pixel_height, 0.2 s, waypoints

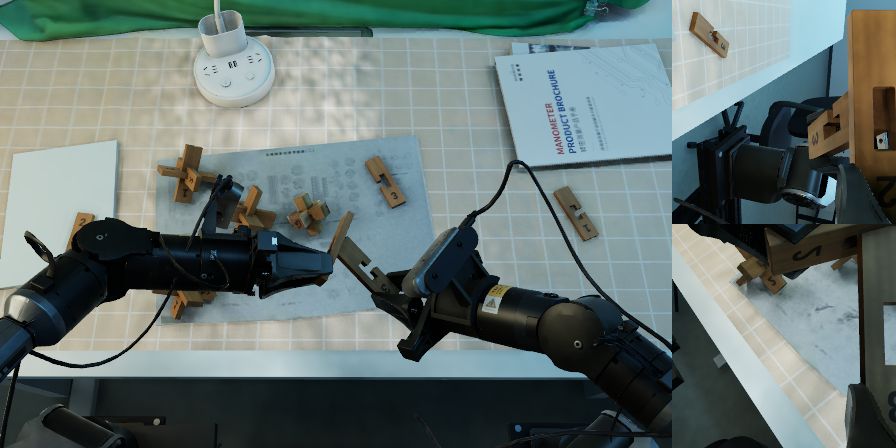R 59 654 190, -71 62 34, 57 22 79, 25. L -24 621 207, 94 32 6, 32 -95 3, 24. Camera 855, 0 92 38, 100 0 0

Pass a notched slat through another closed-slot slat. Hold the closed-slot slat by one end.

R390295208495493490475 L316264233501499501476
